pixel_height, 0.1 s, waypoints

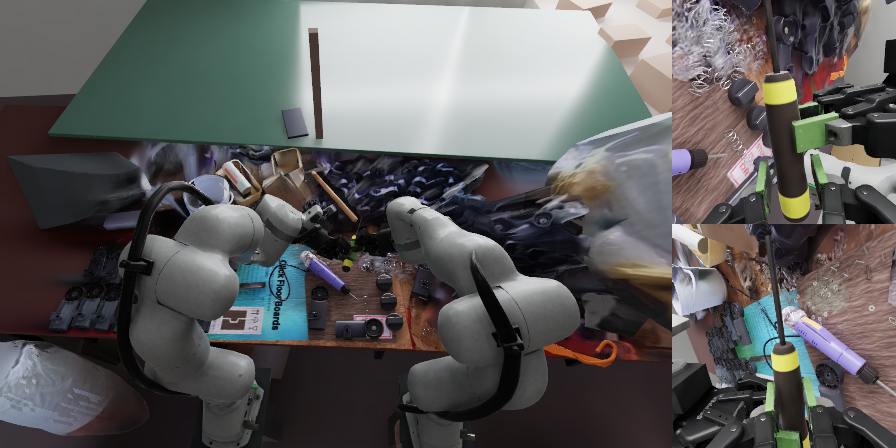R 59 1050 605, -73 64 22, 62 76 -18, 26. L 37 1058 567, 78 58 -23, 55 -82 -16, 41. Camera 1260, 0 83 55, 100 1 0

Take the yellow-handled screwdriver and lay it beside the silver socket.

R356247210499501499474 L349258203500500500460
